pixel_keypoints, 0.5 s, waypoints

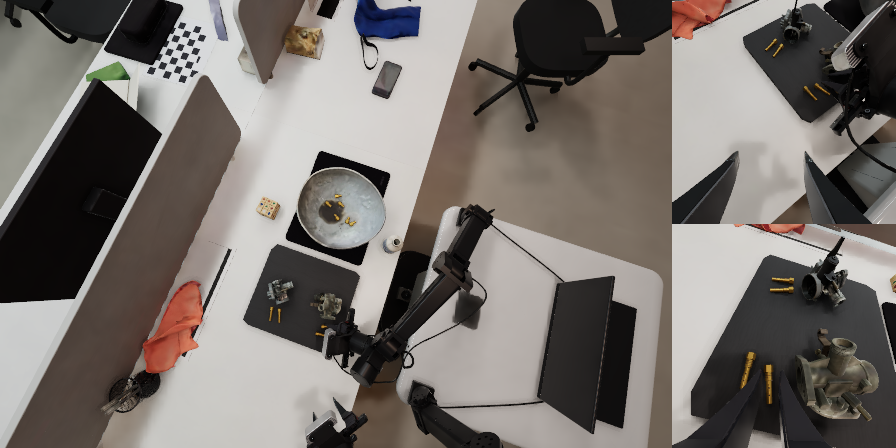R -21 326 852, -76 -9 64, 14 -99 3, 18. L -26 483 715, -39 -39 84, 82 -56 12, 59. Camera 967, 1 -20 -98

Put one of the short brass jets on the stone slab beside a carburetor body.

R529661407493651416497626422 L509849501503760502476792500
